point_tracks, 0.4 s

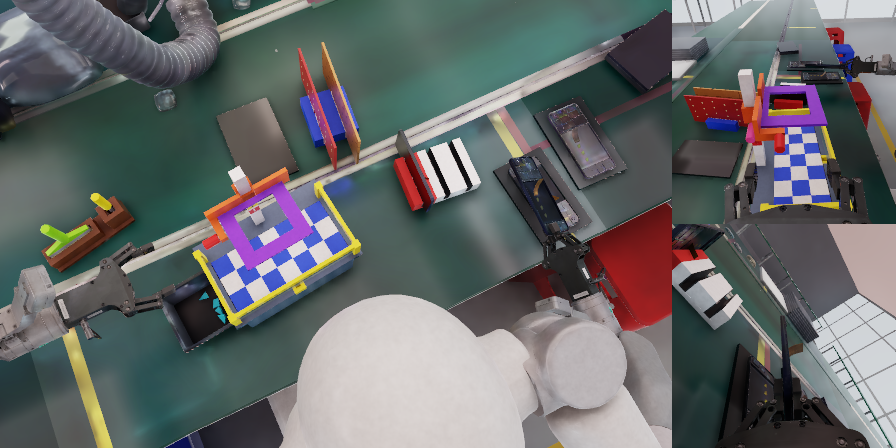R 412 13 982, -36 -90 26, 50 -42 -76, 7. L -270 70 765, 82 -41 39, 52 81 -26, 67. Camera 1037, 0 -29 -96
0: (582.2, 289.5, 0.951)
1: (546.1, 233.8, 0.993)
2: (557.8, 228.0, 0.972)
10: (71.6, 309.0, 0.717)
11: (167.3, 295.6, 0.754)
12: (142.0, 246.9, 0.776)

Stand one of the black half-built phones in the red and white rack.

0: (564.3, 276.2, 0.928)
1: (528.4, 219.4, 0.965)
2: (538.3, 214.5, 0.954)
10: (71.6, 309.1, 0.717)
11: (167.5, 295.8, 0.754)
12: (141.9, 246.6, 0.776)
